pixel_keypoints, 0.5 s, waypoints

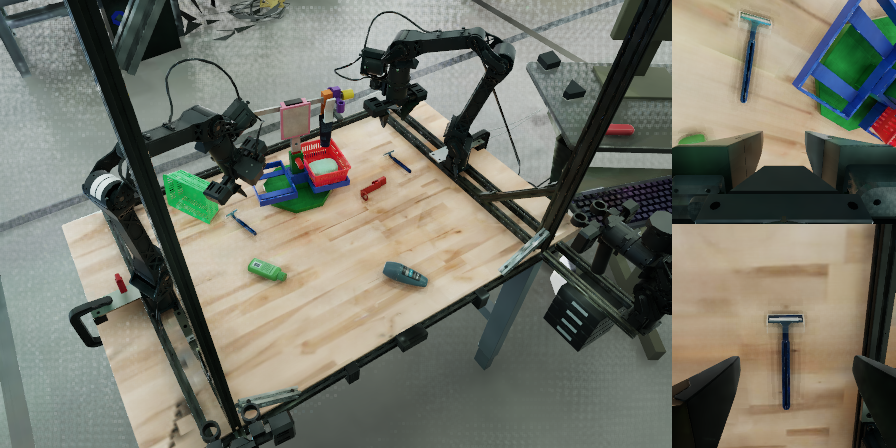R 169 -303 1497, -2 65 76, 86 -37 34, 64. L -221 -91 1272, 26 53 81, 52 -78 34, 35. Camera 1036, 0 -67 -74

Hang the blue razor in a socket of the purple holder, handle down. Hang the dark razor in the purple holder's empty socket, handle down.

R545318570538381545562366547 L399437569417483554402496553
